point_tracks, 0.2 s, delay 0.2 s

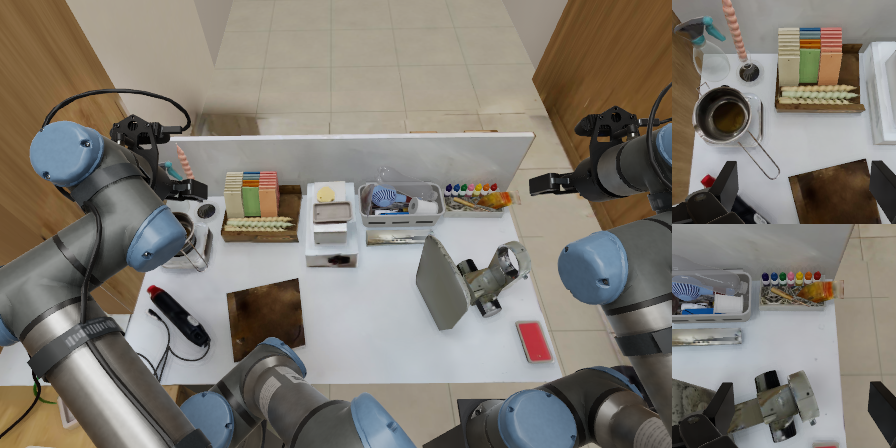R 419 -63 744, 0 8 100, 100 0 0, 87. L -306 -51 755, 2 10 99, 100 -2 -2, 88. Camera 1008, -2 -56 -83
0: (597.9, 178.7, 0.625)
1: (527.8, 191.0, 0.745)
2: (584.0, 190.8, 0.744)
10: (146.7, 185.7, 0.636)
11: (205.4, 197.3, 0.754)
12: (150.1, 198.4, 0.756)

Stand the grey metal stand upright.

0: (574.6, 175.6, 0.692)
1: (518.4, 211.0, 0.798)
2: (569.2, 204.3, 0.801)
